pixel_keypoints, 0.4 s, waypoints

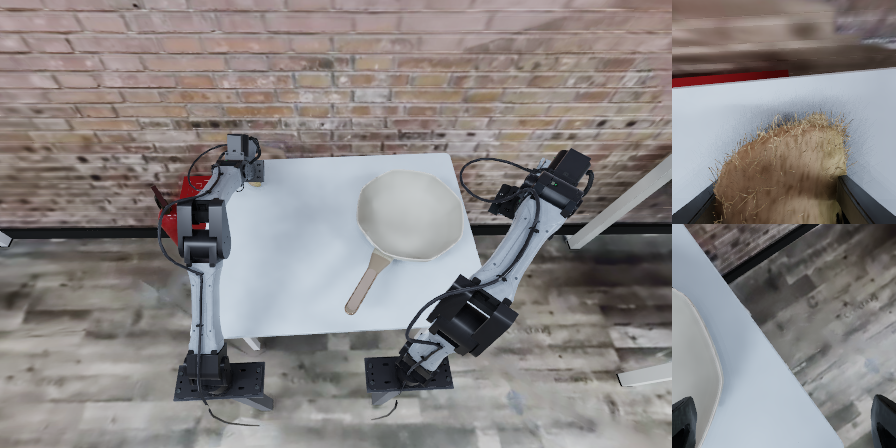R 415 -21 816, 25 9 96, 84 46 -27, 87. L -271 -174 1175, 1 -14 99, 100 3 0, 49. Camera 950, 1 -51 -86

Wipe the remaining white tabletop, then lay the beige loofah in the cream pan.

R696476500657470501706504499 L406475459424475465407475465
